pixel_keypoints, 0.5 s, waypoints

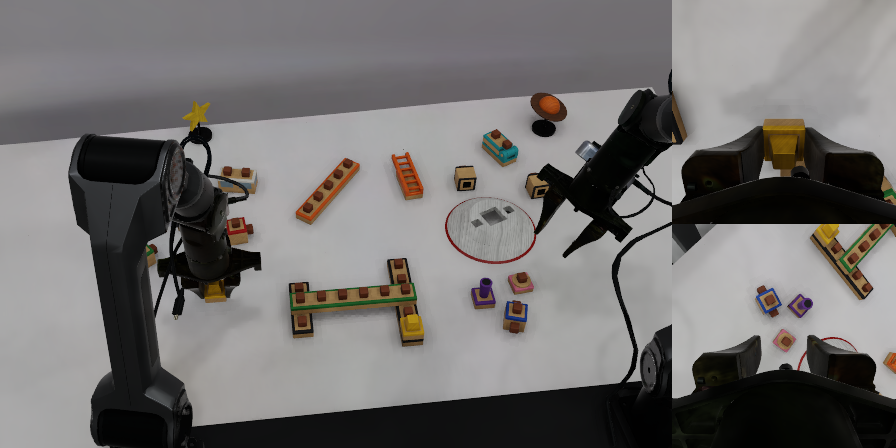R 315 18 1207, -39 69 61, -74 -63 24, 44. L -180 94 1257, -1 54 84, -100 7 -6, 31. Camera 1047, 0 -68 -73

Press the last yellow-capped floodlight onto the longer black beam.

R768428500738542500701496500 L508469515500535515513534513
